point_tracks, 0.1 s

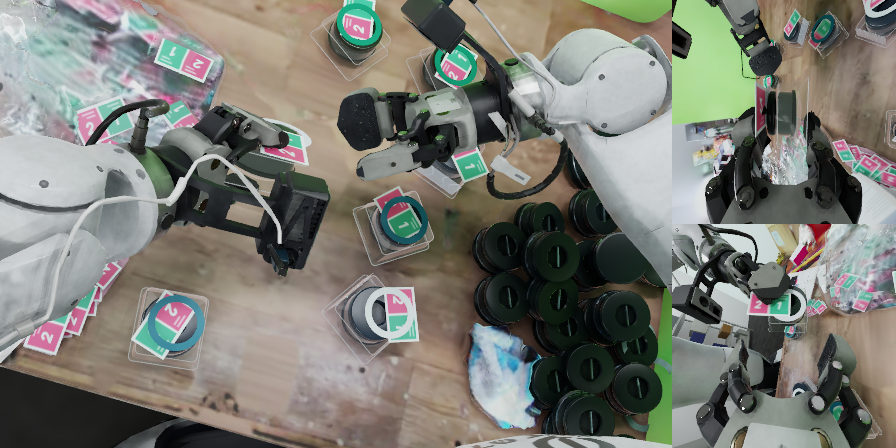R 11 -72 715, -97 25 -4, -16 -49 86, 102. L -73 -61 695, 48 -25 84, -31 84 44, 46. Camera 861, 27 -26 -92
0: (473.7, 114.3, 0.720)
1: (360.6, 174.7, 0.663)
2: (337.9, 121.6, 0.768)
10: (164.6, 183.5, 0.595)
11: (244.5, 187.4, 0.710)
12: (264.2, 121.8, 0.681)

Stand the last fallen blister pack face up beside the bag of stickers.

0: (472.9, 114.3, 0.720)
1: (360.1, 175.2, 0.663)
2: (337.2, 121.7, 0.768)
10: (164.2, 183.0, 0.595)
11: (251.1, 165.2, 0.700)
12: (257.4, 144.4, 0.690)
